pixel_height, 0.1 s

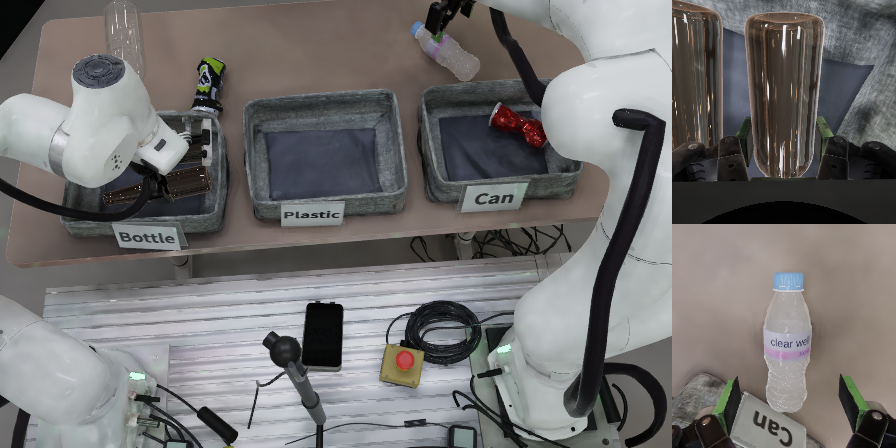R 227 938 828, 1 100 -1, 70 0 72, 87. L -326 997 503, 0 100 0, 23 0 -97, 52. Camera 1033, 0 92 39, 100 0 0

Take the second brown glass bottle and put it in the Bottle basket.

R451028095500500500499 L165188031500500500514
